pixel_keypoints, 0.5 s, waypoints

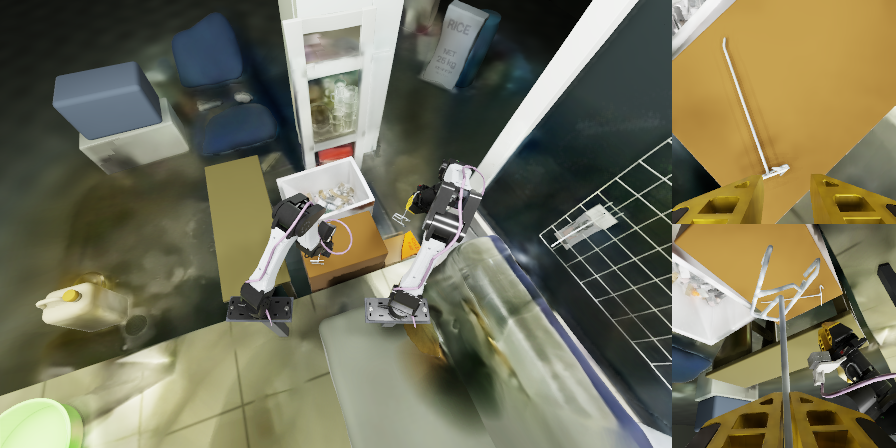R 272 -61 1018, -53 34 78, -25 81 -53, 3. L -48 94 1204, 19 5 98, 91 36 -19, 24. Camera 1264, 1 -49 -87

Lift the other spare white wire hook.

R630439297611458340611463349 L480537560488550552476548545
